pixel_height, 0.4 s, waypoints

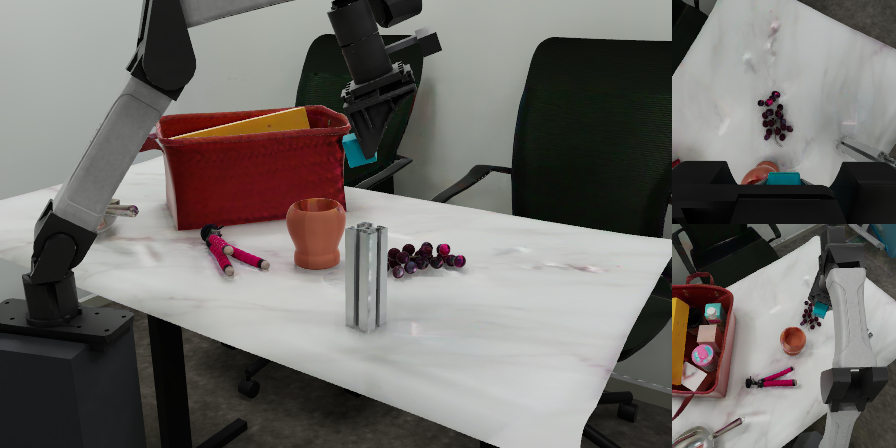R 42 231 1024, 36 93 2, -5 4 -100, 37. Camera 432, 0 32 95, 100 1 0

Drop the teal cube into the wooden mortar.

R321173149494472519463
